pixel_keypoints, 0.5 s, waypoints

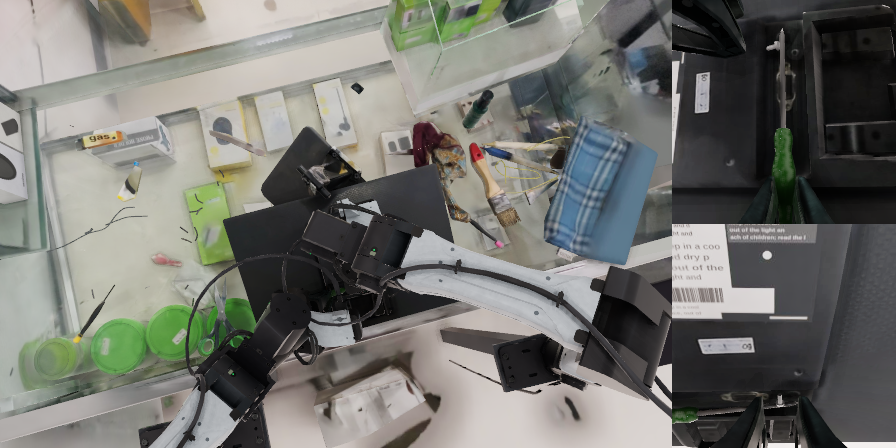R 57 74 764, 1 17 98, 96 -27 4, 18. L -18 123 774, 49 -32 81, 23 94 24, 10. Camera 842, 0 -19 -98

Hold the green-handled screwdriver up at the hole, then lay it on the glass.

R540557500522573500546562500 L448660497489611496486596499
